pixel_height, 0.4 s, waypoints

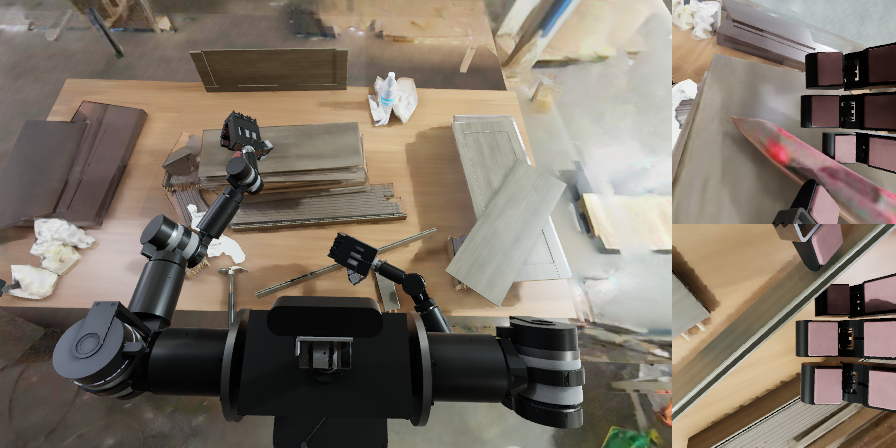R 43 1278 453, -68 71 -19, -23 4 97, 9, tips -19 94 159, -32 115 145, -39 117 105, -36 136 81. L -379 1104 865, 23 81 54, 83 12 -54, 15, tips -18 -100 157, -27 -129 147, -41 -130 108, -39 -148 82. Camera 1370, 0 90 43, 100 0 0

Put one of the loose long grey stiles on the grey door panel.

R349255125500500500499t500500500i500500500m500500500r500500500 L242148268500500500514t499500500i492497503m501483513r501483513
